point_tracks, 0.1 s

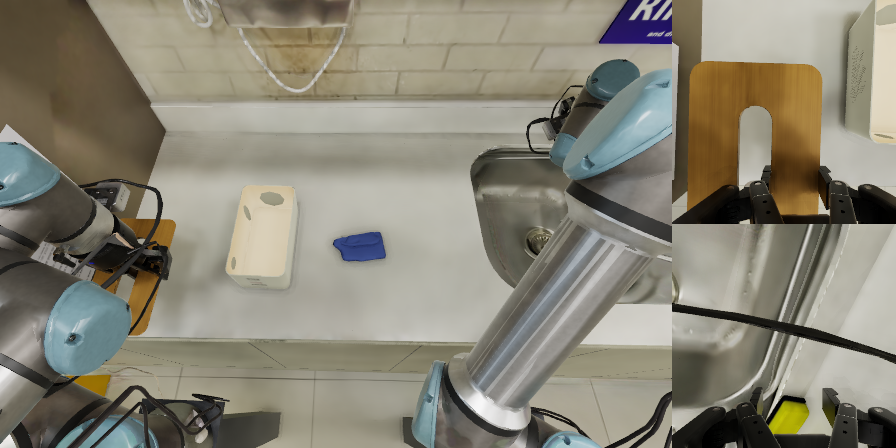R 618 -231 904, 38 9 92, -30 -93 21, 62. L -340 90 628, 3 47 88, 100 -1 -3, 47. Camera 755, -2 -47 -88
0: (583.8, 119.2, 0.793)
1: (577.8, 149.8, 0.895)
2: (563.9, 122.6, 0.912)
10: (110.7, 246.3, 0.522)
11: (168.6, 273.0, 0.628)
12: (132.5, 273.2, 0.629)

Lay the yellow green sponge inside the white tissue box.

0: (574.9, 125.1, 0.818)
1: (572.1, 143.6, 0.921)
2: (565.1, 126.5, 0.927)
10: (110.8, 246.2, 0.522)
11: (157.9, 273.0, 0.628)
12: (143.4, 273.1, 0.629)
